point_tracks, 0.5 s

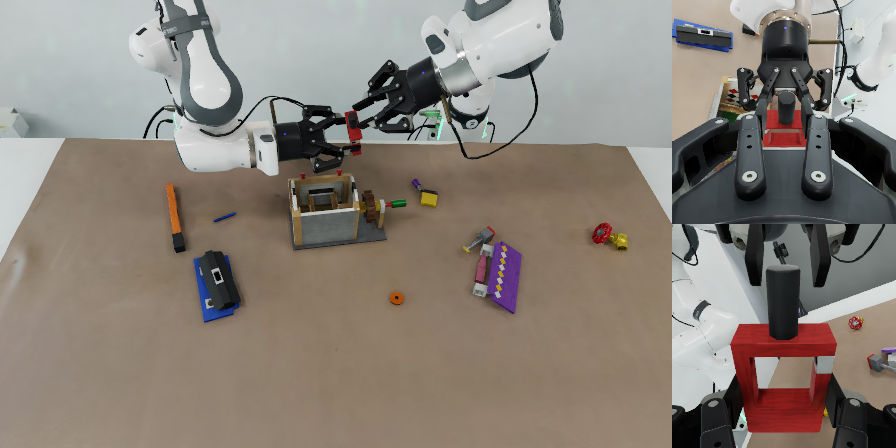R 36 -186 901, 97 -15 21, 20 96 -21, 61. L 49 -204 819, -79 28 54, -20 -96 20, 35. Camera 853, 3 -60 -80
0: (296.1, 140.8, 0.876)
1: (349.4, 116.4, 0.909)
2: (357.4, 152.2, 0.892)
10: (419.2, 86.8, 0.754)
11: (359.0, 102.3, 0.825)
12: (365.1, 128.8, 0.813)

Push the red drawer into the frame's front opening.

0: (296.1, 140.9, 0.876)
1: (351.4, 125.4, 0.905)
2: (355.3, 143.2, 0.897)
10: (417.0, 86.6, 0.759)
11: (357.1, 102.4, 0.829)
12: (363.1, 128.5, 0.817)
